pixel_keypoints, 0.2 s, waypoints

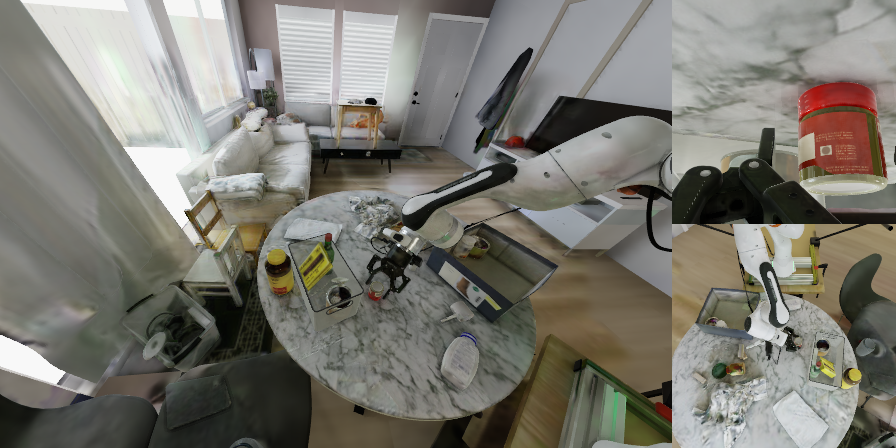R 133 222 661, -56 83 5, 67 49 -55, 70. Camera 609, 5 -78 -63

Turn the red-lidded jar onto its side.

R561554498529583503552613494
